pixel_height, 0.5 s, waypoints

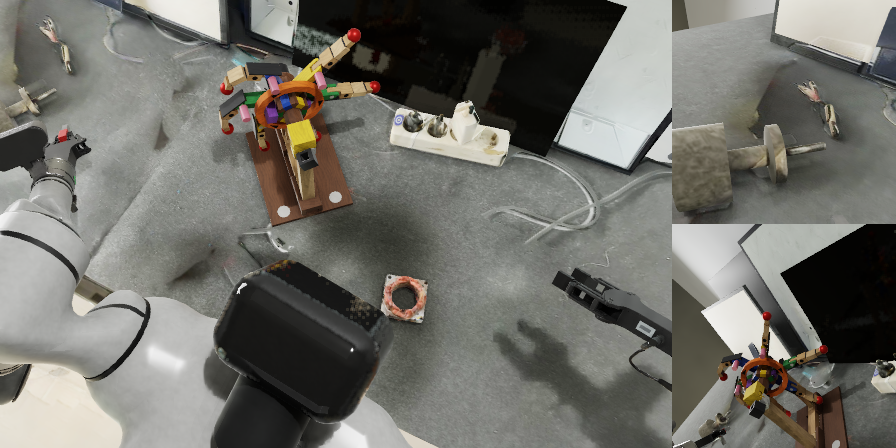R 291 724 220, -65 38 66, 68 67 29, 43. L -482 963 554, -27 58 76, 94 -1 34, 14. Camera 1013, 0 93 38, 100 0 0

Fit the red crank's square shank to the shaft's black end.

R575281289500500500501 L051091227479505485486
